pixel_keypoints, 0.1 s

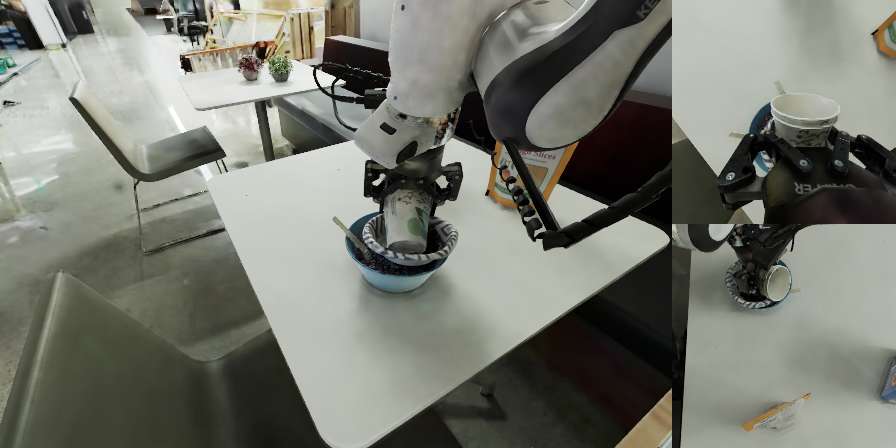R 120 -24 556, 7 58 81, 99 5 -13, 80. Camera 422, -4 -80 -60

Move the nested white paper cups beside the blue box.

R576393512537463520598466520
